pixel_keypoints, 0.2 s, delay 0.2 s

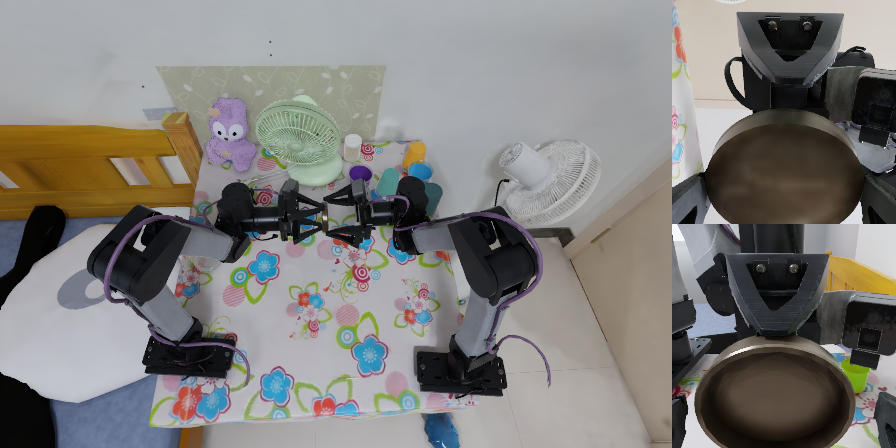R -13 -18 833, -100 4 -6, -7 -84 54, 88. L -39 -15 832, 100 -3 7, 4 -55 -83, 71. Camera 909, 3 -53 -85

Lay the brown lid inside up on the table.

R546485500496520498493458502 L433492505485479526485497486
